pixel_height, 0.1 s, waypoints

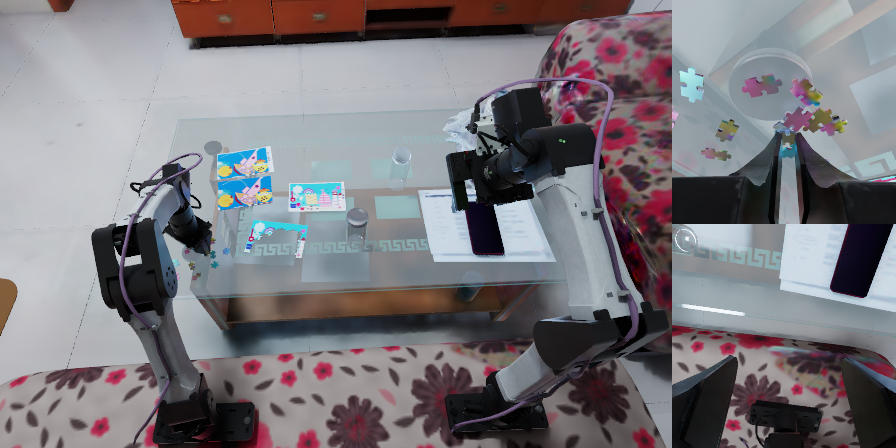R 264 592 445, -9 87 48, 98 0 18, 85. L -353 864 500, -14 99 9, 52 0 86, 10. Camera 879, -1 83 56, 100 1 0

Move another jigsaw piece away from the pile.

R477202287500500499501 L203251013499499499497
